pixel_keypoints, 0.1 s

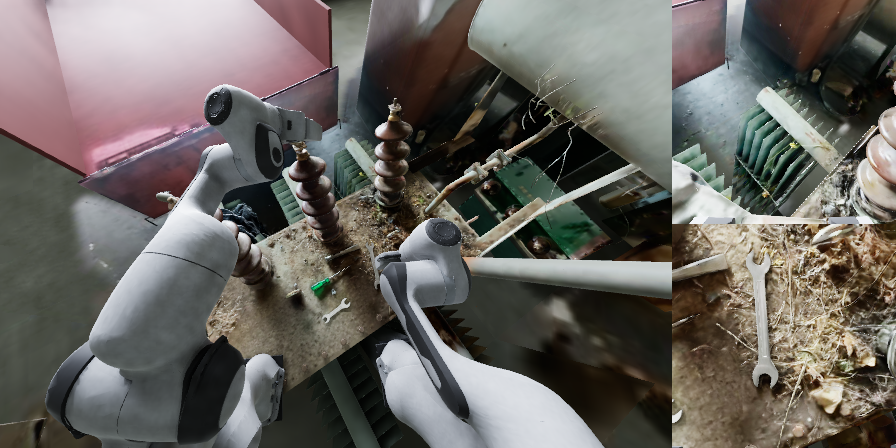R 222 132 664, 2 42 91, 99 -11 3, 78. L -117 -266 614, 33 -20 92, 94 14 -30, 36. Camera 962, 0 -39 -92

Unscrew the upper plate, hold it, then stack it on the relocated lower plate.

R579544500551562500582557500 L447360495470371511455375496
